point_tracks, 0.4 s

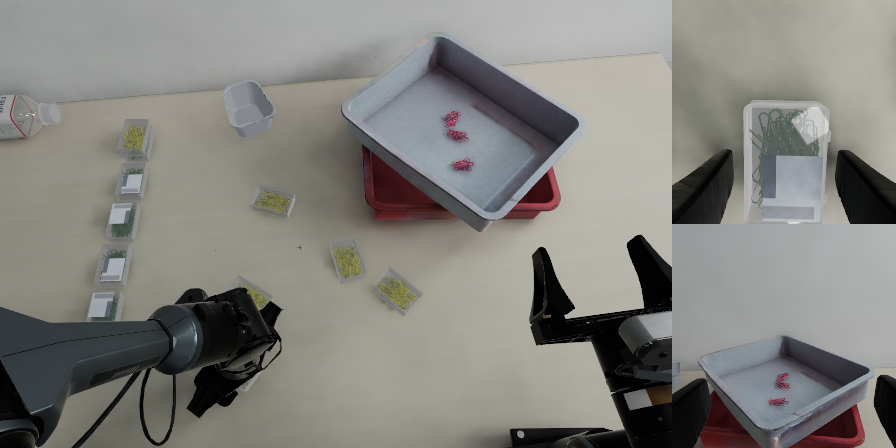R 264 34 513, -14 -88 46, 99 -12 8, 100. L -138 197 692, -16 41 90, 56 -71 42, 59. Camera 721, 1 -49 -87
0: (639.9, 374.5, 0.459)
1: (535.9, 263.6, 0.509)
2: (645.9, 249.7, 0.518)
10: (235.4, 349.5, 0.584)
11: (255.1, 341.9, 0.709)
12: (218.5, 389.4, 0.675)

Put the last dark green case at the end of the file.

0: (640.0, 374.5, 0.458)
1: (536.1, 263.5, 0.509)
2: (646.2, 249.5, 0.518)
10: (233.9, 349.7, 0.586)
11: (253.6, 343.3, 0.710)
12: (219.0, 387.6, 0.679)
